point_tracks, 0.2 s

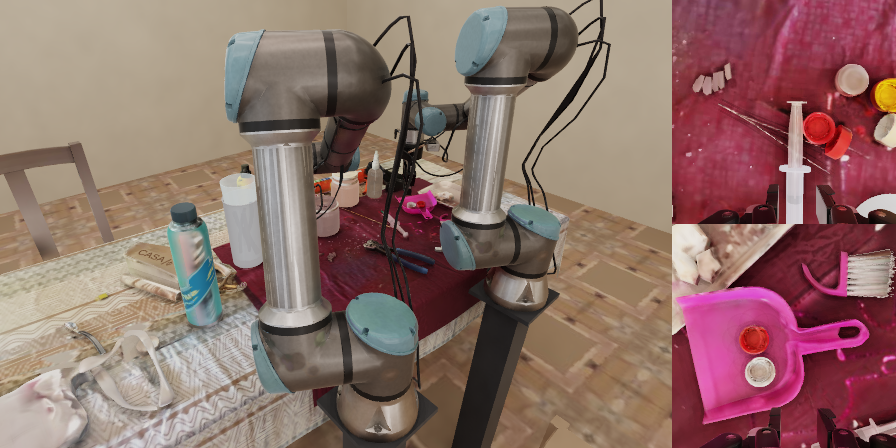R 240 -117 1378, 0 87 50, -3 50 -87, 30. L -141 33 1174, 1 86 50, -72 36 -60, 31. Camera 688, 0 -86 -50
0: (410.4, 155.6, 1.318)
1: (406.4, 186.3, 1.400)
2: (408.1, 192.6, 1.356)
10: (283.9, 198.1, 1.114)
11: (279.9, 238.9, 1.159)
12: (293.8, 232.3, 1.189)

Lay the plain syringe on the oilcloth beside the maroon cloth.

0: (410.4, 155.7, 1.318)
1: (406.4, 186.3, 1.399)
2: (408.1, 192.6, 1.357)
10: (282.6, 198.0, 1.117)
11: (278.6, 238.6, 1.162)
12: (292.6, 232.0, 1.193)
